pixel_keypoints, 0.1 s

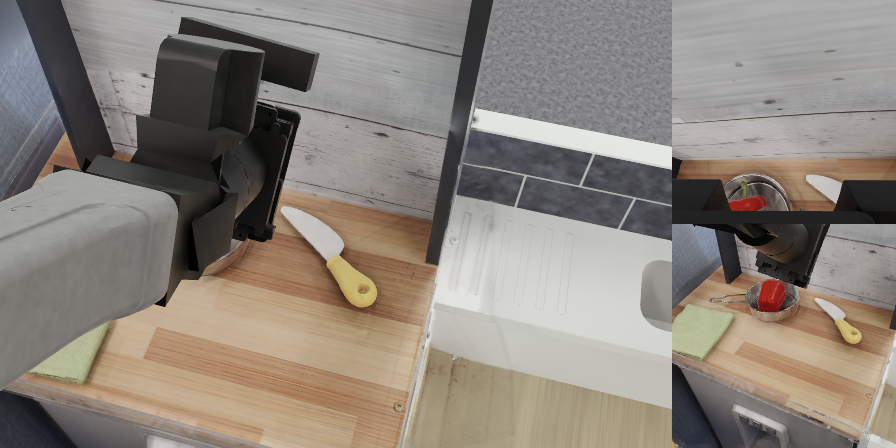R -81 -20 657, 10 -25 96, 96 28 -3, 27. Camera 601, 0 -56 -83

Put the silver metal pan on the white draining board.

R368520502381453502430474502
